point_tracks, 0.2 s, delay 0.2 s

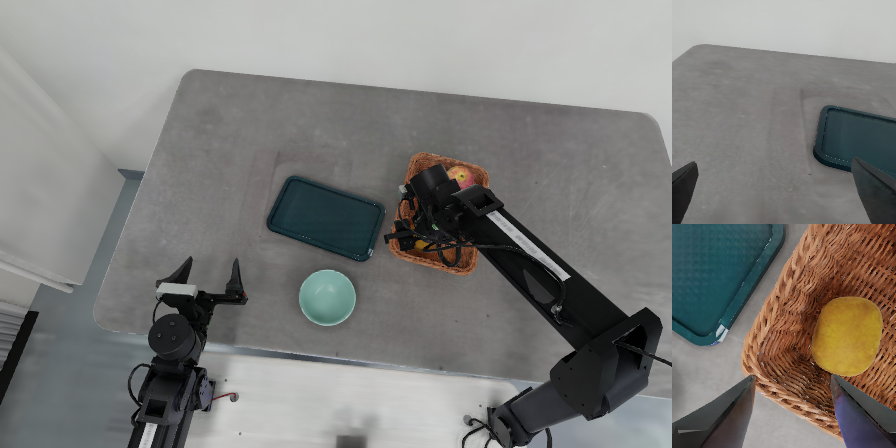R 167 27 779, -12 20 97, 97 -18 15, 45. L -247 80 740, 8 -79 60, 100 3 -9, 91. Camera 839, 2 -41 -91
0: (436.9, 226.0, 0.662)
1: (400.7, 239.9, 0.774)
2: (429.5, 234.1, 0.783)
10: (194.1, 321.1, 0.668)
11: (239.3, 265.0, 0.735)
12: (186.1, 263.0, 0.745)

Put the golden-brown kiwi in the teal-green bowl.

0: (451.6, 221.6, 0.689)
1: (408.7, 231.5, 0.803)
2: (450.6, 233.1, 0.811)
